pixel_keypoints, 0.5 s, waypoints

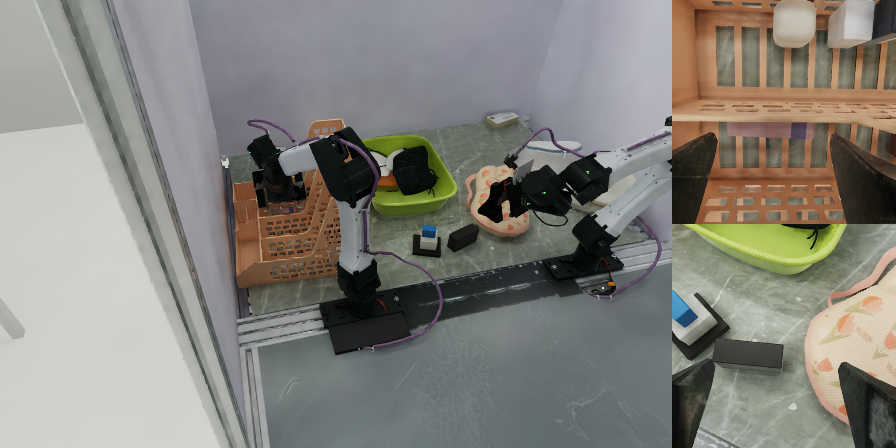R 403 -55 1191, -54 -22 81, 80 -41 43, 89. L -152 -60 1327, -7 14 99, 98 -18 10, 82. Camera 923, -1 -74 -67

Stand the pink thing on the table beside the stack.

R698482500641482499671454501 L447471521468478520429486519
